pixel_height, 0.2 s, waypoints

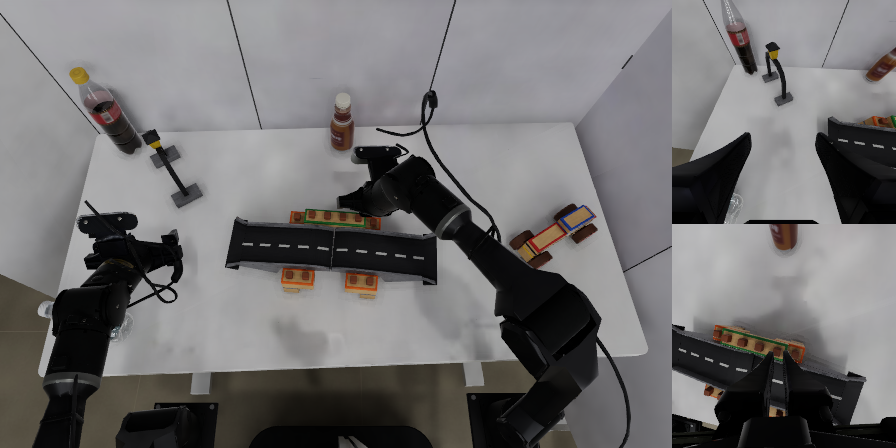R 59 719 380, -21 93 30, 97 18 15, 11. L -325 667 290, -8 68 73, 99 0 10, 79. Camera 852, 0 90 43, 100 0 0

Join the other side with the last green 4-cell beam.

R401200138499499500521 L149239185499500499501
